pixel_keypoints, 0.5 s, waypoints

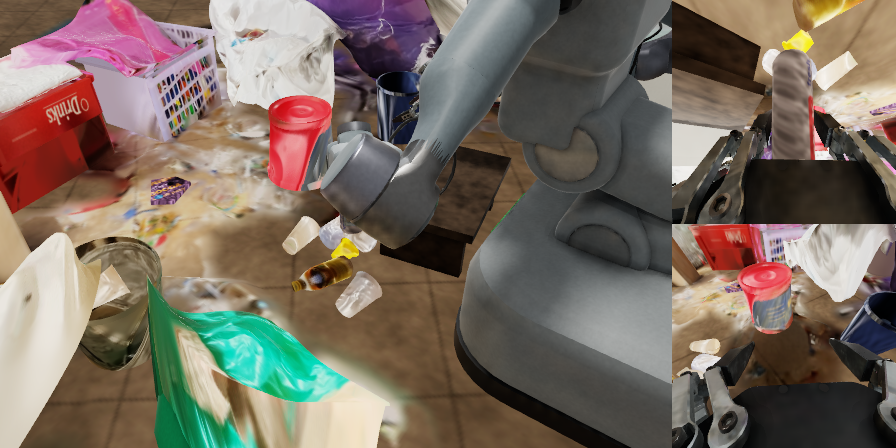R 160 -273 1529, -71 24 67, 47 -55 69, 101. L 31 -53 1327, -1 18 98, -100 7 -2, 51. Camera 928, 0 -79 -61

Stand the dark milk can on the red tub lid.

L469331567466345565492347559
